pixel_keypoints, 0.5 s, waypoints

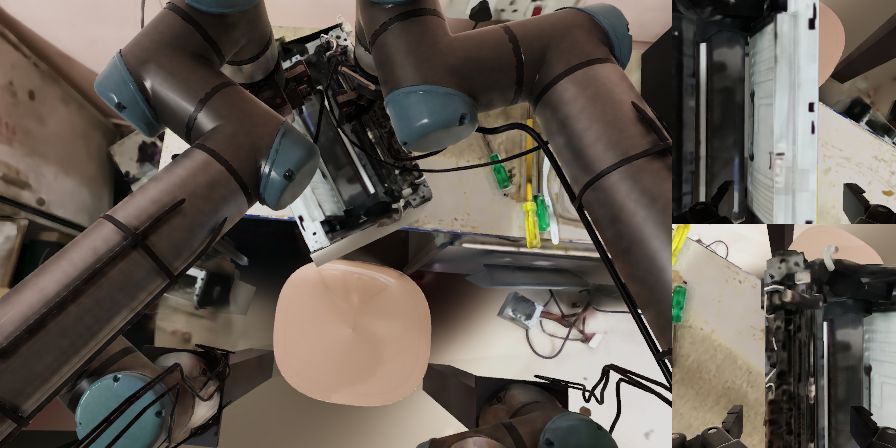R 65 -167 720, 3 21 98, -91 41 -6, 87. L -101 -162 739, 3 23 97, -91 41 -7, 88. Camera 893, -2 -21 -98

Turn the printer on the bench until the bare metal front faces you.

R544313596570343580509383581 L429322591413392578470354577
